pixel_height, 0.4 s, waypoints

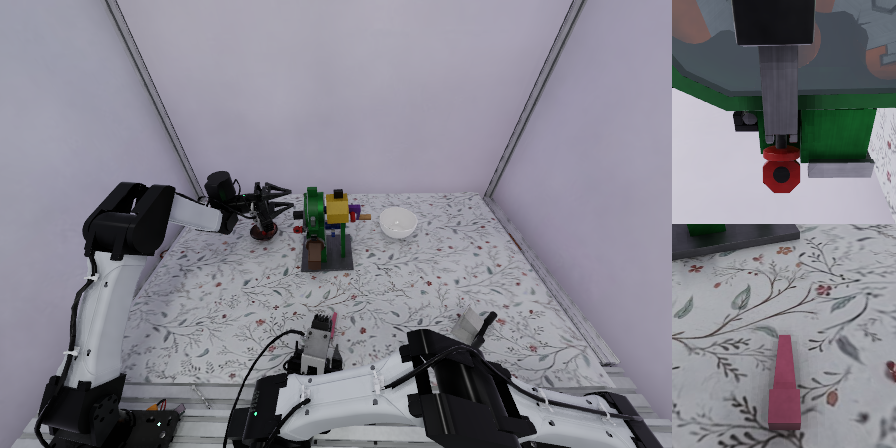R -35 560 226, 20 46 87, 97 0 -23, 47. L -149 439 604, 99 0 17, 0 100 0, 45. Camera 598, -1 67 74, 100 2 0

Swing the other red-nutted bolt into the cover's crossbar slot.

R324347039500500501501 L297197162500500500492
